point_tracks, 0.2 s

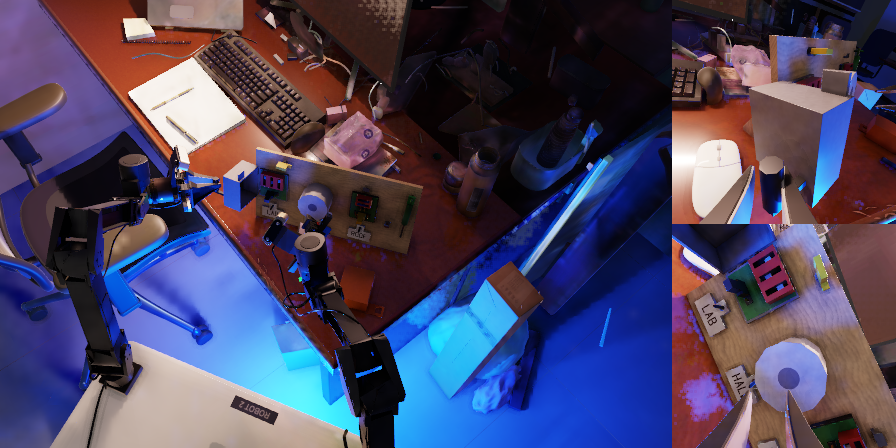R -68 -4 1288, -16 -61 78, 53 -72 -45, 26. L -288 -96 1357, 94 -16 30, 33 64 -70, 20. Camera 1244, 0 -51 -86
0: (312.7, 257.0, 1.195)
1: (300.9, 229.6, 1.298)
2: (311.2, 215.1, 1.278)
10: (162.9, 190.6, 1.322)
11: (216.5, 188.7, 1.343)
12: (213.5, 178.7, 1.371)

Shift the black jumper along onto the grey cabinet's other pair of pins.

0: (301.6, 257.9, 1.203)
1: (291.8, 225.4, 1.301)
2: (305.2, 213.9, 1.281)
10: (163.0, 190.6, 1.321)
11: (216.5, 188.5, 1.343)
12: (213.5, 178.7, 1.371)
